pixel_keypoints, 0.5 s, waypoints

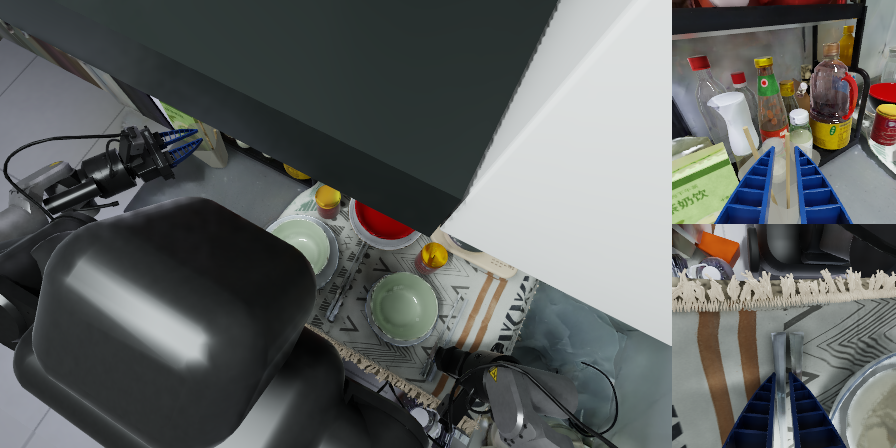R 234 306 893, -24 20 95, -83 -54 -10, 12. L -314 -191 889, 85 -45 26, 51 84 -19, 19. Camera 963, 0 -30 -96

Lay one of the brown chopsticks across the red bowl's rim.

R661736425632728435619716435 L308405500365385499355359501
